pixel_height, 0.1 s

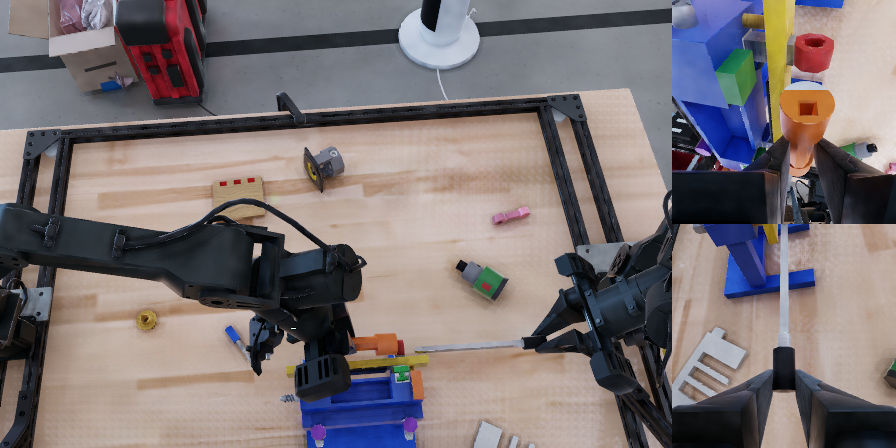R 264 779 205, -69 69 -19, -6 21 98, 16. L 9 744 195, 51 85 -12, -10 19 98, 16. Camera 904, -1 90 44, 100 1 0

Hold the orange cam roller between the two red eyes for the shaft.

R542341125500500500484 L349342159500500499484
